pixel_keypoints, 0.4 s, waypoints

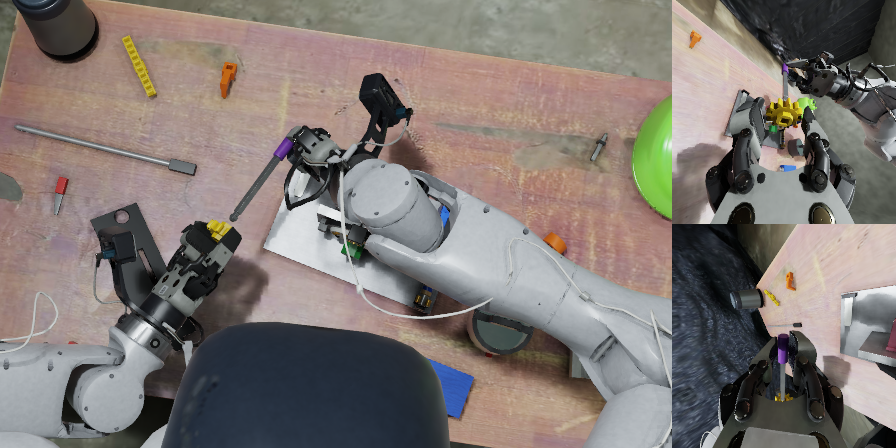R -52 -116 1126, -51 -44 74, 51 54 67, 14. L -148 15 1093, 56 -78 26, 51 8 -86, 47. Camera 1303, 0 -15 -99

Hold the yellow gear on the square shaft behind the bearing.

R507424500458365504465378496 L332623497392514516385512481
